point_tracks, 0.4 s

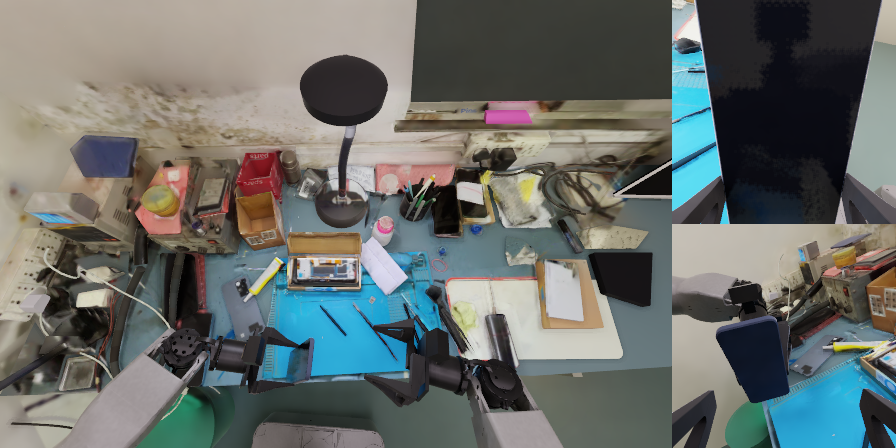R 74 239 498, -97 -20 15, 25 -66 71, 89. L -93 293 557, 93 27 23, -8 80 -60, 70. Base. Head 0 63. Camera 760, 0 -43 -90
0: (441.4, 370.1, 0.481)
1: (371.0, 383.6, 0.459)
2: (379.2, 324.8, 0.537)
10: (232.5, 355.4, 0.529)
11: (287.3, 389.5, 0.530)
12: (295.1, 341.5, 0.584)
base: (0.000, 0.000, 0.000)
head: (0.000, 1.093)

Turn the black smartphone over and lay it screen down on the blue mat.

0: (410.8, 360.1, 0.497)
1: (345.8, 386.6, 0.455)
2: (348.0, 324.4, 0.532)
10: (237.5, 361.3, 0.545)
11: (292.8, 387.3, 0.515)
12: (299.0, 345.4, 0.569)
base: (0.000, 0.000, 0.001)
